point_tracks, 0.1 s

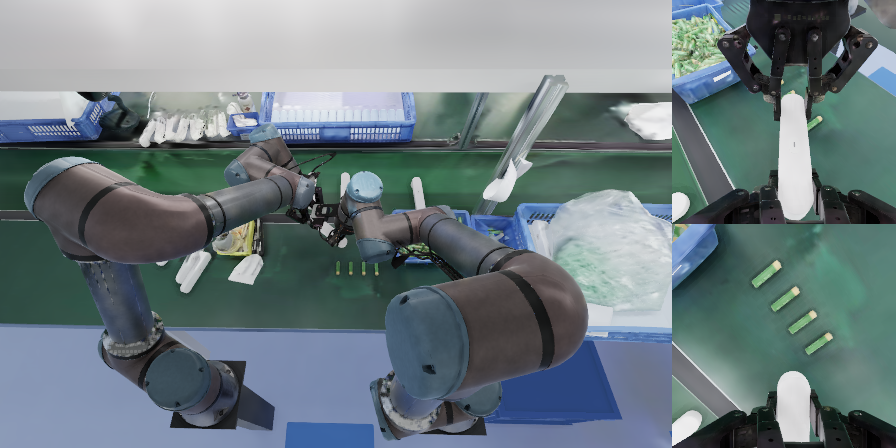R 8 41 1057, -19 40 90, -63 65 -42, 31. L -61 -7 1087, 42 74 52, -64 65 -42, 31. Camera 1010, -1 -55 -84
0: (347.6, 221.6, 0.949)
1: (344.0, 232.1, 1.067)
2: (333.1, 243.6, 1.046)
10: (297.4, 190.7, 1.025)
11: (310.6, 227.2, 1.077)
12: (321.6, 216.4, 1.098)

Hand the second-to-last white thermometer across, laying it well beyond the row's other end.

0: (347.6, 221.7, 0.949)
1: (348.0, 227.8, 1.076)
2: (328.8, 248.2, 1.037)
10: (297.4, 190.7, 1.025)
11: (314.0, 223.9, 1.083)
12: (318.3, 219.6, 1.091)
